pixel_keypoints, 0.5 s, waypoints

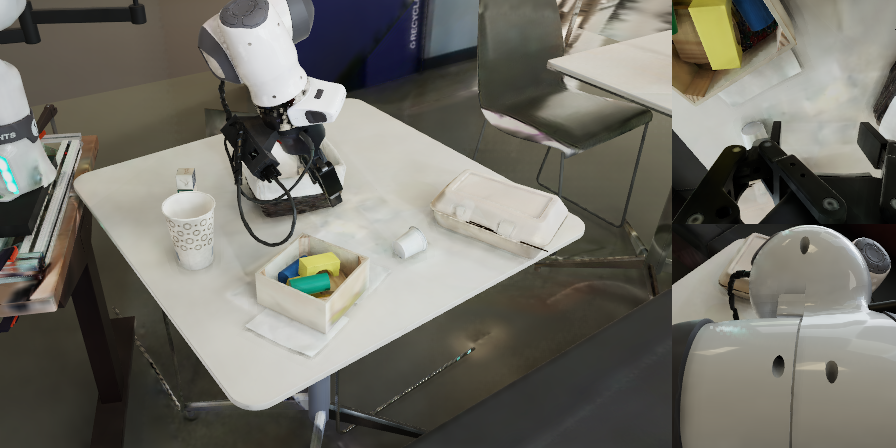R -16 -57 1072, 31 65 70, -43 -56 71, 70. Camera 684, 1 -82 -57

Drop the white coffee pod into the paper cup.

R535422508579504511546465511
